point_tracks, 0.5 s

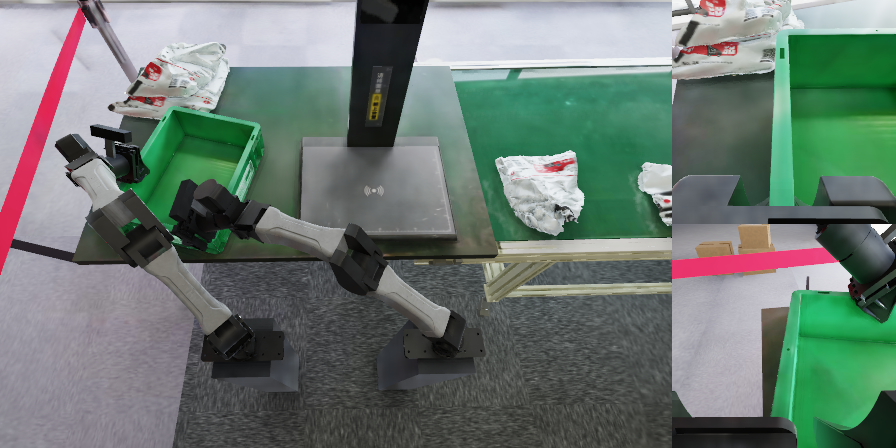R -374 23 896, -91 12 40, 9 -87 48, 61. L -559 -152 1013, 16 -40 90, 97 23 -7, 15. Camera 914, 1 -47 -88
0: (227.0, 227.4, 0.848)
1: (185.7, 247.2, 0.877)
2: (194.9, 219.4, 0.916)
10: (112.9, 184.0, 0.905)
11: (149.1, 172.9, 1.012)
12: (137.8, 170.2, 1.015)

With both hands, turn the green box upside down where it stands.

0: (223.0, 232.0, 0.842)
1: (179.3, 246.4, 0.870)
2: (191.6, 218.5, 0.908)
10: (112.1, 170.1, 0.854)
11: (144.2, 156.4, 0.960)
12: (137.0, 153.7, 0.958)
